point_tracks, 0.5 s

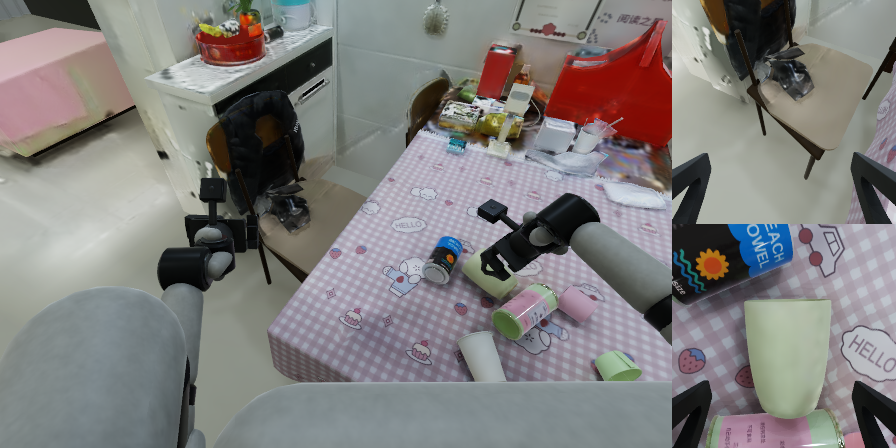R 363 78 733, -5 41 91, 83 -49 27, 89. L -221 -1 707, -1 -27 96, 100 0 1, 89. Base. Camera 698, 0 -70 -72
0: (532.7, 239.0, 0.623)
1: (483.0, 272.3, 0.718)
2: (517.4, 246.6, 0.747)
10: (212.3, 241.6, 0.591)
11: (257.9, 223.6, 0.707)
12: (206.4, 223.4, 0.707)
base: (0.000, 0.000, 0.000)

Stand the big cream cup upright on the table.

0: (532.8, 239.1, 0.623)
1: (483.0, 272.3, 0.718)
2: (517.4, 246.6, 0.747)
10: (212.4, 241.7, 0.592)
11: (257.9, 223.7, 0.708)
12: (206.5, 223.5, 0.707)
base: (0.013, -0.003, 0.011)
